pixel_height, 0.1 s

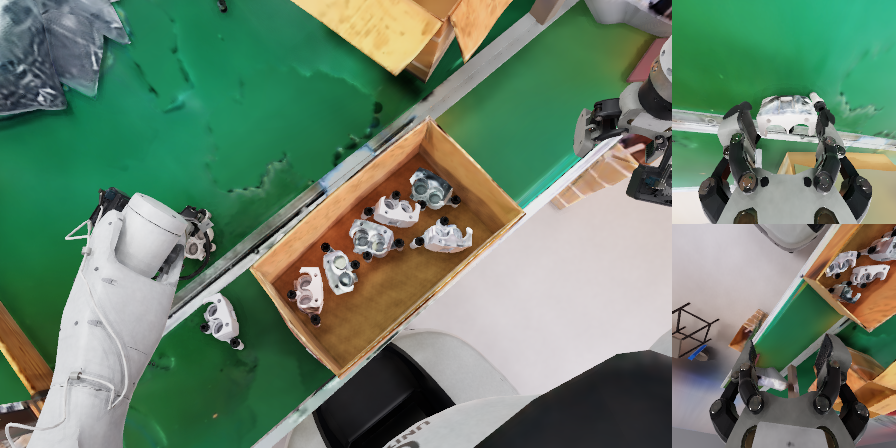R 366 665 253, -4 99 -16, -98 0 21, 89. L -263 899 182, -7 97 22, 53 -15 84, 80. Camera 958, 0 98 22, 100 0 0

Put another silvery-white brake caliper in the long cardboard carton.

R611150292500500500499 L184237059500500500459
